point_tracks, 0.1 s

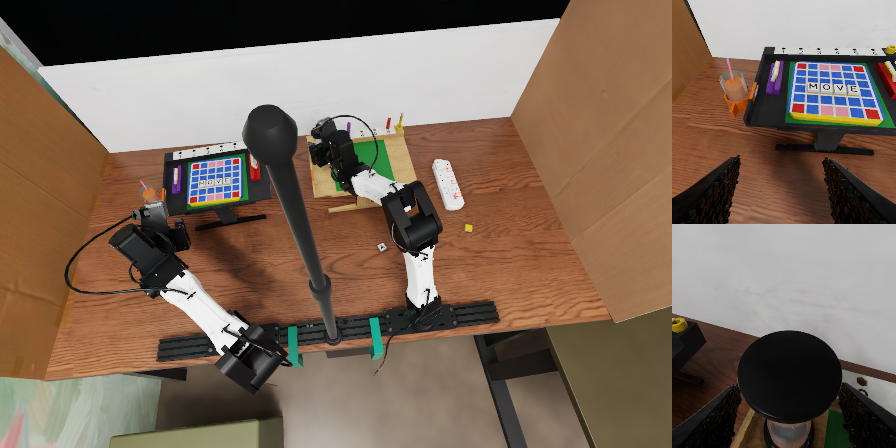R -53 -264 1053, -44 -60 67, 88 -43 20, 62. L -426 -2 856, -25 -53 81, 97 -20 16, 52. Camera 1011, -2 -48 -88
0: (336.1, 158.2, 0.973)
1: (307.6, 145.2, 1.045)
2: (330.7, 135.4, 1.061)
10: (161.1, 251.3, 0.758)
11: (184.1, 220.7, 0.862)
12: (154.7, 226.2, 0.850)

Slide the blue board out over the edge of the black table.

0: (343.6, 159.2, 0.934)
1: (313.7, 144.7, 1.005)
2: (338.0, 134.7, 1.020)
10: (150.9, 219.6, 0.758)
11: (178.4, 200.4, 0.872)
12: (147.2, 195.7, 0.849)
